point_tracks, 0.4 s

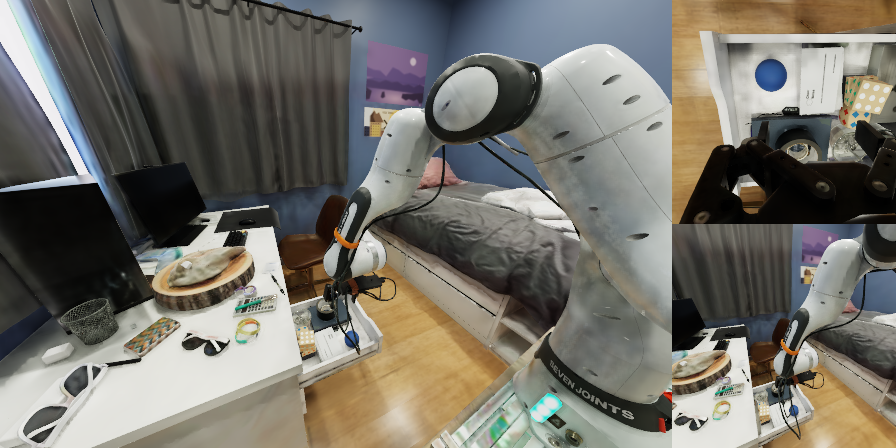R 24 307 726, -8 92 38, -93 7 -37, 88. Camera 523, -1 -92 -39
0: (345.5, 279.2, 0.681)
1: (355.0, 301.6, 0.746)
2: (329.1, 308.1, 0.706)

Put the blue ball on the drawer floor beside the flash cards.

0: (346.5, 249.0, 0.621)
1: (352.1, 278.0, 0.685)
2: (324.2, 280.4, 0.639)
